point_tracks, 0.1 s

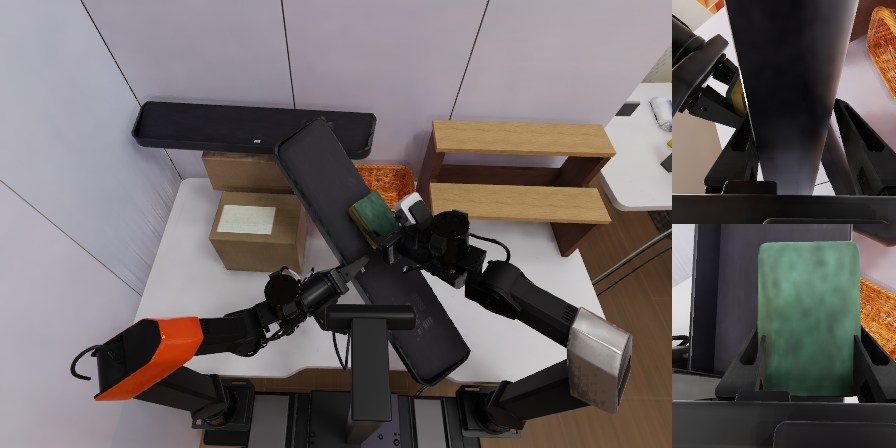R 79 -5 705, -63 -43 65, 75 -54 38, 51. L 44 74 725, 76 -51 40, -35 19 92, 53. Camera 901, -1 -55 -84
0: (425.3, 250.3, 0.627)
1: (363.5, 231.2, 0.691)
2: (389.2, 211.6, 0.718)
10: (310.8, 296.3, 0.677)
11: (350.8, 262.5, 0.758)
12: (365.5, 259.0, 0.692)

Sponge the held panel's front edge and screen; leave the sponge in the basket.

0: (431.0, 257.2, 0.626)
1: (376.3, 233.6, 0.701)
2: (387.1, 225.3, 0.713)
10: (300.2, 284.5, 0.655)
11: (344.0, 243.0, 0.708)
12: (348.8, 240.8, 0.678)
